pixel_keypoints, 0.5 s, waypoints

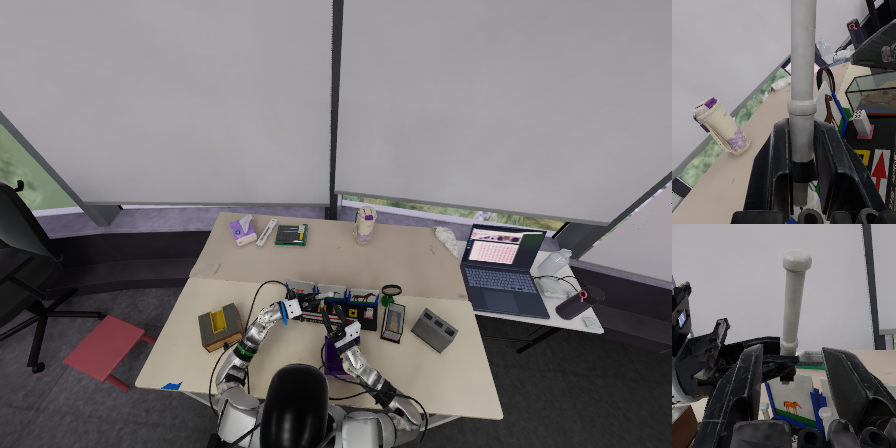R -21 263 825, -45 -82 36, 82 -21 53, 37. L -57 239 869, 91 -29 30, 34 92 -16, 14. Camera 1019, 3 -67 -74

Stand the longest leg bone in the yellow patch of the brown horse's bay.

R504660523481610525493602519 L448629500484613501482604499
